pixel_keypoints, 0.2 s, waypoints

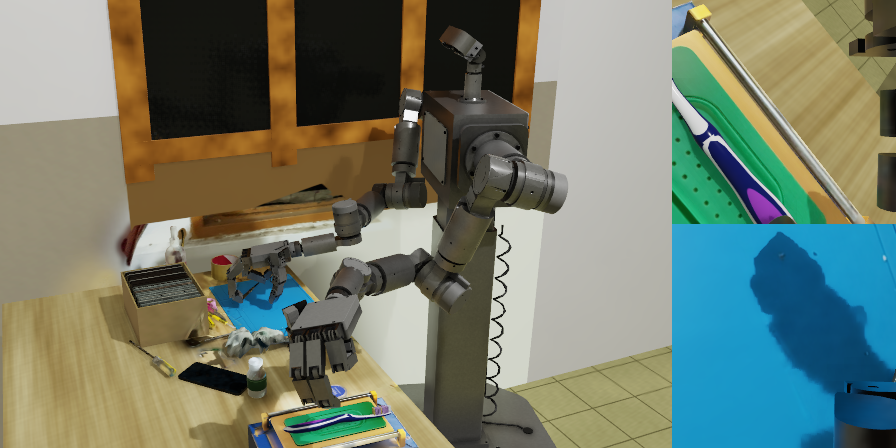R -204 189 1967, -2 100 2, 89 3 -45, 68, tips -59 -54 144, -78 -132 143, -54 -150 141, -6 -90 63. L -29 279 1253, 1 97 24, 18 23 -96, 36, tips -57 86 125, -61 126 120, -39 153 127, -11 105 33. Camera 889, 0 -94 -34

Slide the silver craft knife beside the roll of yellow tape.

R424539500408605501438609499t500500500i500501500m500500500r500500500 L481648500485760498480736502t500500500i500499500m500499500r500500500
